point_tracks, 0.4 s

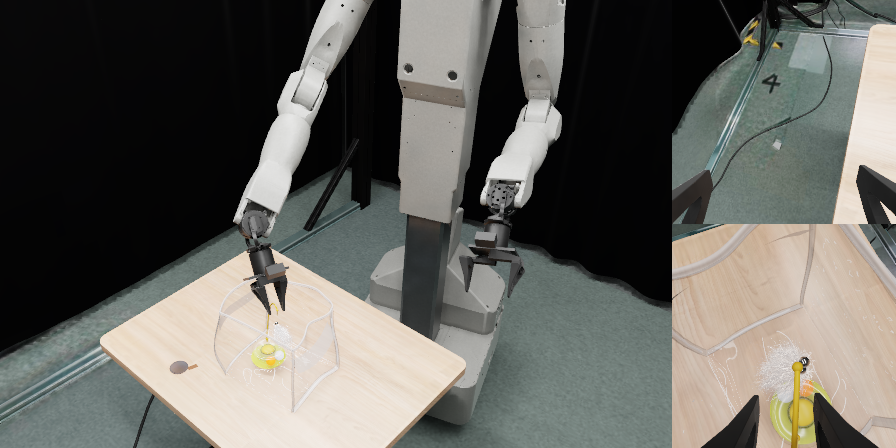R -146 203 1648, 28 96 -3, -90 25 -35, 33. L 335 144 1505, -21 95 -25, -90 -8 43, 89. Base. Camera 1300, 0 -83 -56
0: (262.2, 260.4, 1.652)
1: (285.9, 305.0, 1.658)
2: (265.5, 311.4, 1.639)
10: (496.1, 237.5, 1.535)
11: (463.7, 286.2, 1.529)
12: (513.1, 292.4, 1.482)
base: (0.000, 0.000, 0.000)

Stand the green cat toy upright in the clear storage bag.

0: (262.7, 254.0, 1.646)
1: (288.0, 298.4, 1.652)
2: (264.4, 305.7, 1.630)
10: (496.1, 237.5, 1.535)
11: (463.8, 286.2, 1.529)
12: (513.1, 292.4, 1.482)
